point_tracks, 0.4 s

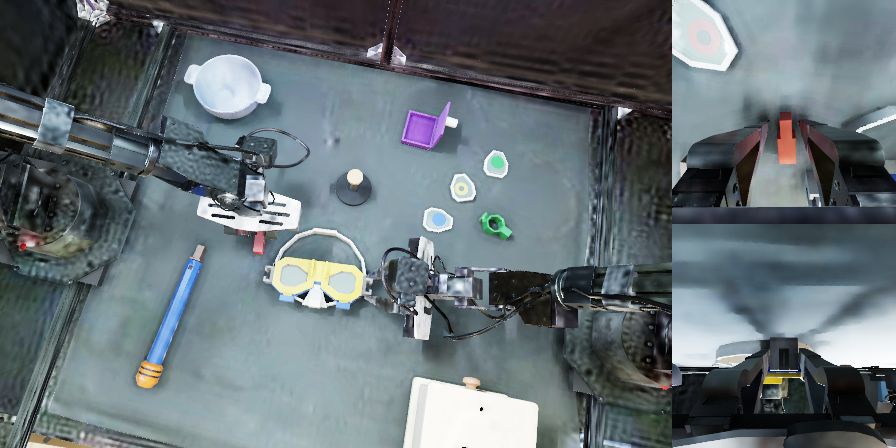R 60 104 704, -81 6 58, -12 96 -27, 26. L -131 12 735, 0 27 96, 99 12 -3, 25. Camera 727, 1 -27 -96
0: (443.0, 289.5, 0.634)
1: (374.1, 273.7, 0.710)
2: (371.5, 301.6, 0.698)
10: (245.4, 209.5, 0.620)
11: (272.5, 232.6, 0.734)
12: (246.3, 229.3, 0.736)

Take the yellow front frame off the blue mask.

0: (442.9, 289.6, 0.634)
1: (373.3, 281.6, 0.706)
2: (372.1, 293.8, 0.701)
10: (246.1, 203.4, 0.580)
11: (274.9, 230.2, 0.694)
12: (246.7, 226.7, 0.696)
